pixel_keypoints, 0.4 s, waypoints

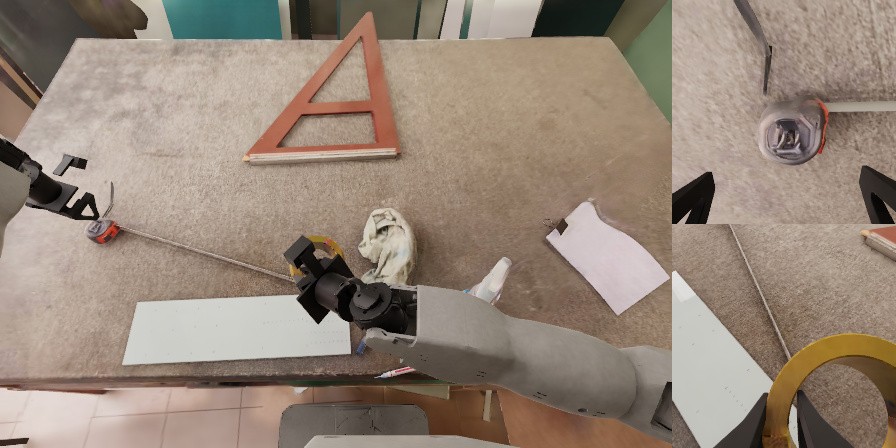R -65 97 621, -60 -13 79, 64 -67 38, 18. L -628 -30 808, 2 42 91, 95 26 -15, 89. Base. Head 0 61. Camera 796, 0 -49 -87

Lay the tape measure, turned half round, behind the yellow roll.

R504605500461583506469571495 L224478575277520563243503563 E500500
